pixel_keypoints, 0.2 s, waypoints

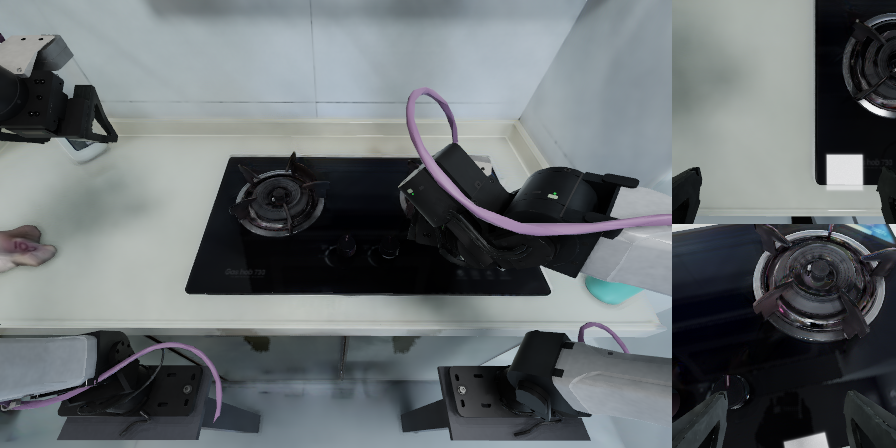R 175 -9 479, 13 -14 98, 98 17 -10, 62. L -362 -123 401, 0 16 99, 100 0 0, 90. Camera 544, 0 -60 -80

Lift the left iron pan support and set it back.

R596510542557485527602492534 L137283500
